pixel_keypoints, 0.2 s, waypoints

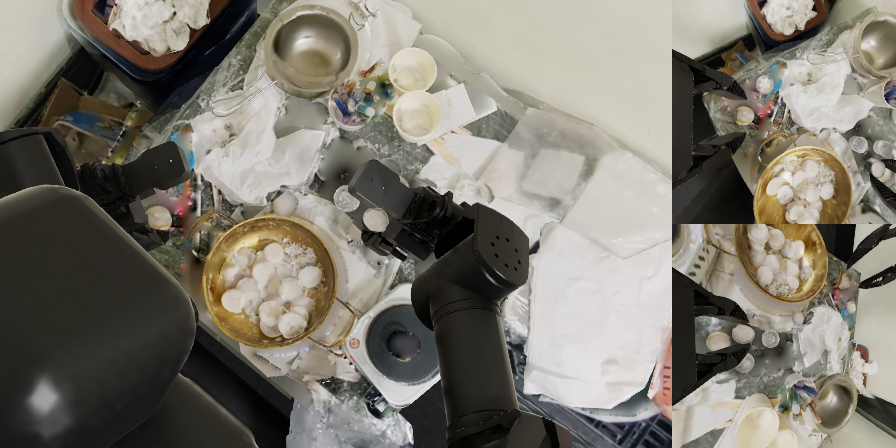R 61 -3 1345, -38 -2 92, 49 -86 18, 39. L -259 -12 1343, 23 12 97, 35 91 -19, 58. Camera 1351, 0 -21 -98

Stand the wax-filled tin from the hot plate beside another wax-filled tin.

R583502510536524509554477508 L280470500326523500310452500
